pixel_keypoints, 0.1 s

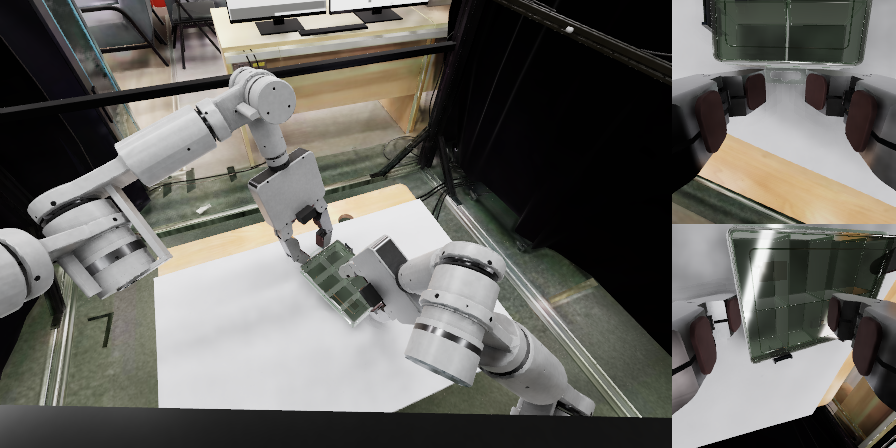R 60 159 765, -19 26 95, -58 -81 10, 101. L -56 76 860, 22 70 68, -72 58 -37, 40. Base. Head 0 50. Camera 737, 1 -64 -77

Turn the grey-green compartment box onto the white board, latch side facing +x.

R540592501 L466495498473552500486534496 B500500500 E500499
